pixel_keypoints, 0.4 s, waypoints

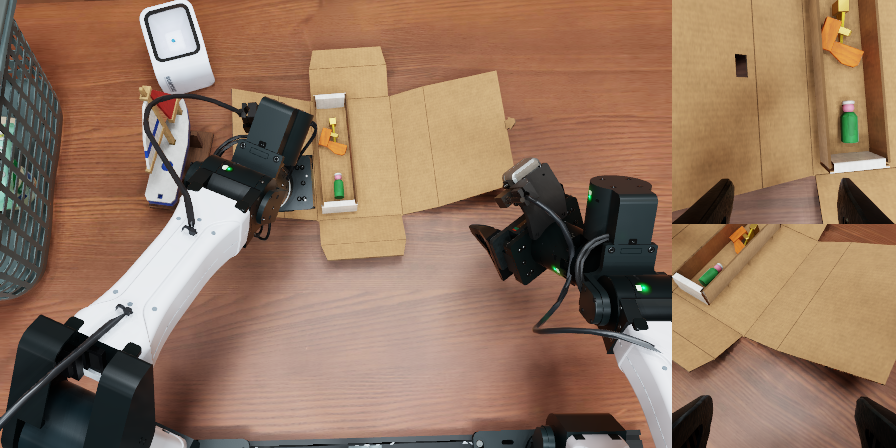R 208 -9 794, -44 -34 83, 80 -57 19, 69. L -69 -59 848, 10 -13 99, 99 -4 -10, 47. Camera 901, 0 -32 -95

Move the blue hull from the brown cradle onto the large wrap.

R732542500637517500687461499 L312537507373464487312454482
